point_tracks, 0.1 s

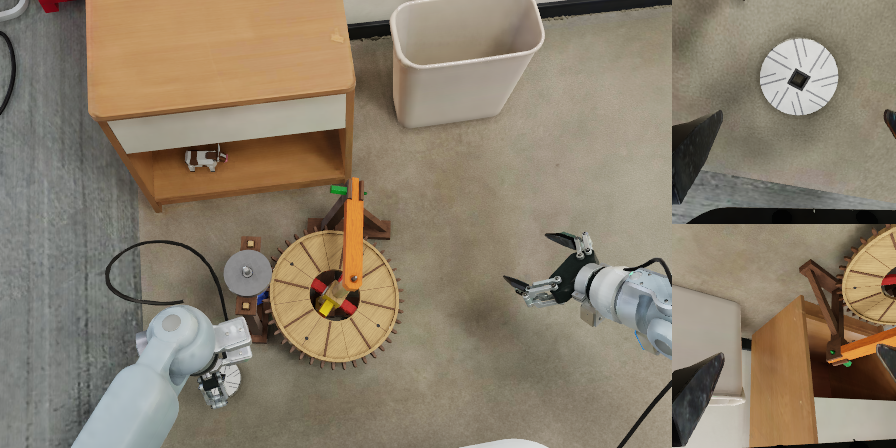R 299 51 1199, -50 -25 83, -72 66 -24, 99. L -216 262 1345, 0 33 94, 33 89 -31, 100. Camera 1443, 0 -34 -94
0: (583.8, 279.5, 1.099)
1: (549.8, 231.4, 1.213)
2: (500.3, 281.5, 1.185)
10: (202.8, 360.5, 1.231)
11: (223.7, 404.1, 1.326)
12: (204.5, 339.9, 1.363)

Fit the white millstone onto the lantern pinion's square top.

0: (584.1, 279.4, 1.099)
1: (550.3, 230.9, 1.213)
2: (500.2, 281.7, 1.185)
10: (203.1, 360.8, 1.232)
11: (223.9, 404.4, 1.326)
12: (204.8, 340.2, 1.364)
